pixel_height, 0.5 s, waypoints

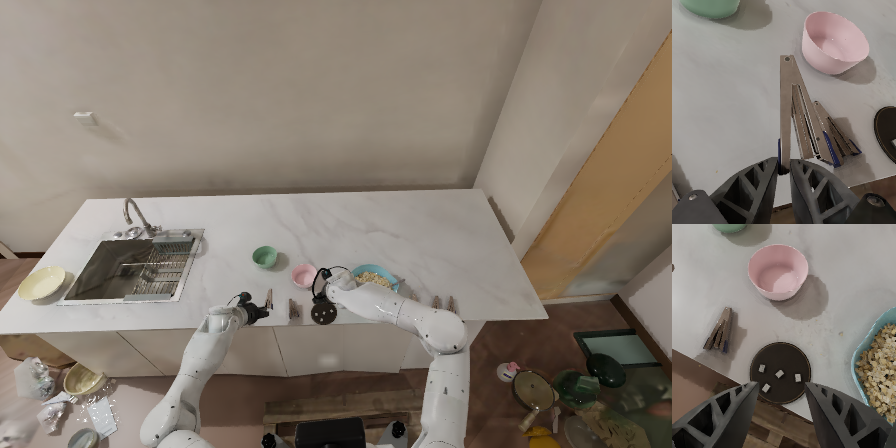R -50 1049 650, -24 86 46, 89 0 46, 31. L -308 1160 648, 33 73 59, 94 -26 -20, 7. Camera 1250, -1 72 69, 100 2 0

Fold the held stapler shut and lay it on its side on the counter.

R327294200500500500501 L261316041491506527493
